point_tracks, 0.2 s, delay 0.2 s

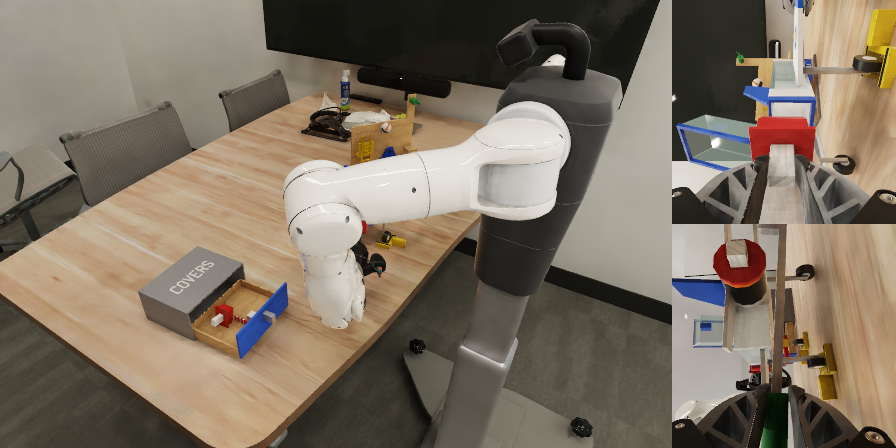R 277 -94 1311, -86 33 -39, 10 86 51, 14. L 49 16 1086, 18 -52 83, 0 85 53, 16. Camera 744, 0 -83 -56
0: (458.8, 180.8, 1.359)
1: (428.9, 187.6, 1.303)
2: (428.8, 197.7, 1.320)
10: (347.8, 259.2, 0.986)
11: (355.5, 236.5, 1.096)
12: (355.8, 224.4, 1.077)

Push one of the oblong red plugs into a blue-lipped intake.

0: (458.8, 180.8, 1.359)
1: (428.8, 189.6, 1.306)
2: (428.7, 195.6, 1.316)
10: (347.4, 259.2, 1.005)
11: (355.5, 233.5, 1.109)
12: (355.7, 226.9, 1.098)
